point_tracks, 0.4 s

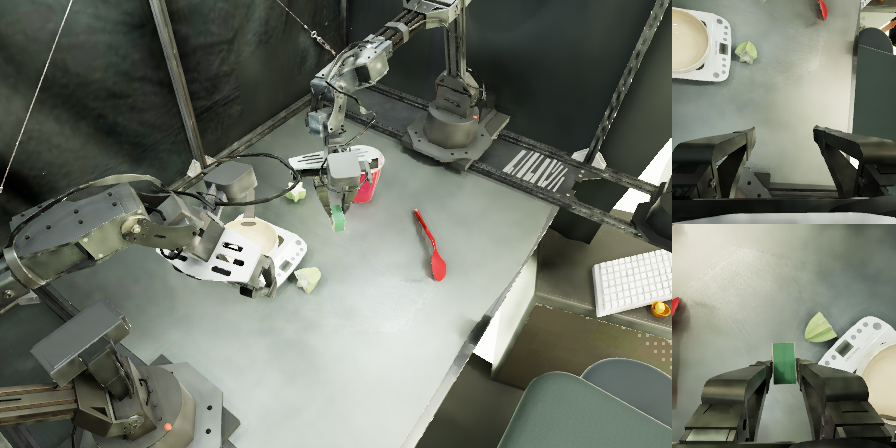R 1 -26 853, 5 87 48, -97 16 -17, 19. L -114 80 632, 41 39 82, 84 18 -51, 54. Camera 751, 0 -69 -72
0: (332.9, 147.1, 0.795)
1: (347.1, 208.3, 0.856)
2: (326.1, 211.5, 0.849)
10: (191.8, 253.3, 0.533)
11: (272.5, 290.4, 0.613)
12: (231.1, 276.9, 0.651)

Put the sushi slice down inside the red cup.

0: (339.8, 128.4, 0.820)
1: (348.2, 187.6, 0.888)
2: (336.1, 189.4, 0.884)
